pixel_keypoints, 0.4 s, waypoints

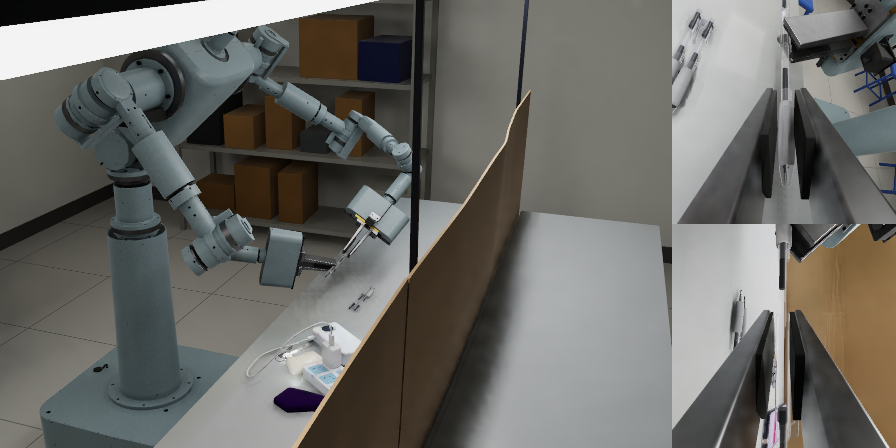R -15 107 1983, 97 13 22, 22 -89 -41, 9. L 35 72 2047, -60 74 -32, -79 -60 10, 10. Camera 867, 0 -94 -34

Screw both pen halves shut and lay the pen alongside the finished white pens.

R450552500493566499496556501 L537492498509537498515545498
